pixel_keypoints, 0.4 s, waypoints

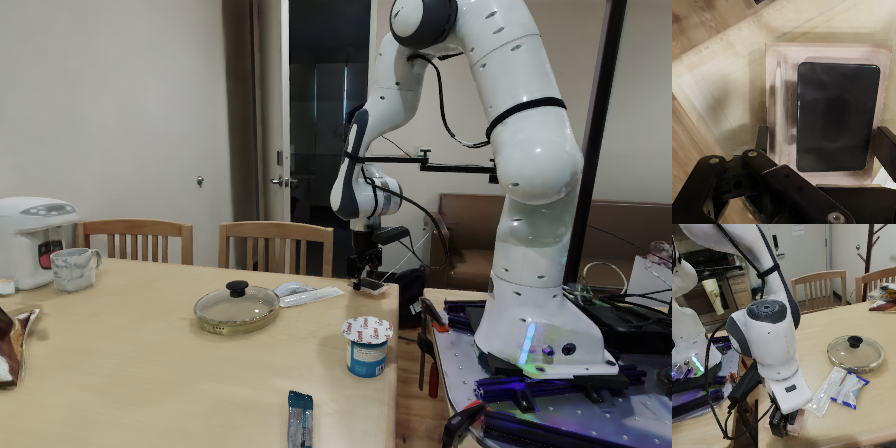R 86 179 1000, 1 98 20, -63 16 -76, 78. Camera 420, 2 -97 -23

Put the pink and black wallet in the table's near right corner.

R527536518531589505520598536
